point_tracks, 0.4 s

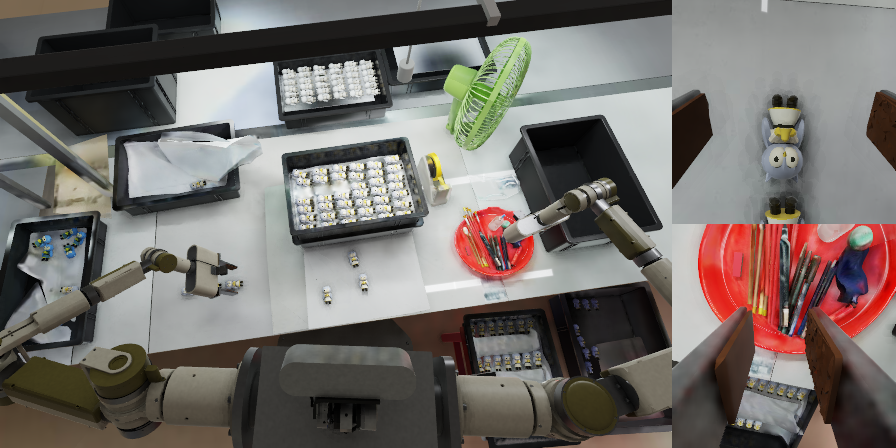R 541 38 1133, -2 30 95, 93 -35 13, 27. L -346 188 1241, 52 34 79, 15 87 -47, 84. Camera 1273, -2 -38 -93
0: (534.1, 224.7, 1.018)
1: (506.7, 239.4, 1.130)
2: (520.1, 233.8, 1.136)
10: (203.7, 271.9, 1.146)
11: (232.6, 295.3, 1.216)
12: (232.2, 266.0, 1.265)

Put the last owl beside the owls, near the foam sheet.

0: (534.0, 224.7, 1.018)
1: (506.6, 239.4, 1.130)
2: (520.1, 233.8, 1.136)
10: (220.1, 235.7, 1.147)
11: (251.6, 258.6, 1.213)
12: (249.9, 230.3, 1.259)
